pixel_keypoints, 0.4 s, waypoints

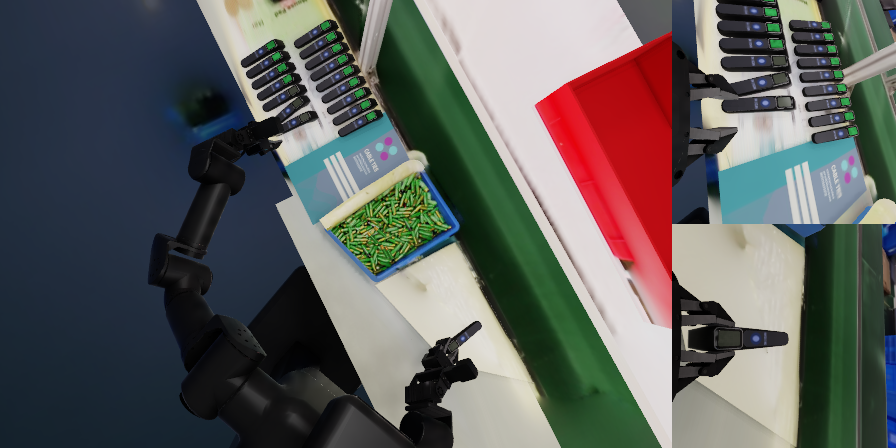R 338 366 1149, 54 -32 78, 55 84 -3, 33. L -185 -267 1158, 44 -31 85, 34 93 16, 38. Camera 1215, 0 -5 -100

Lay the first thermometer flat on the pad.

R598719511610678509613686510 L413373503440376502434353504
